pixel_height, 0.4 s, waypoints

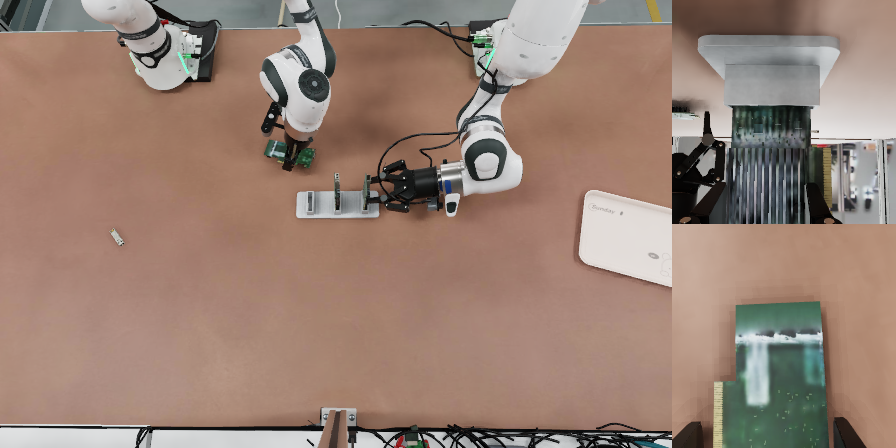R -150 1031 572, -26 96 7, 27 0 96, 79. L 70 949 423, -96 30 -1, 2 1 -100, 50. Camera 1042, -2 94 33, 100 2 0

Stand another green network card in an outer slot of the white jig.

R292155013501499500501 L370192095499500499460
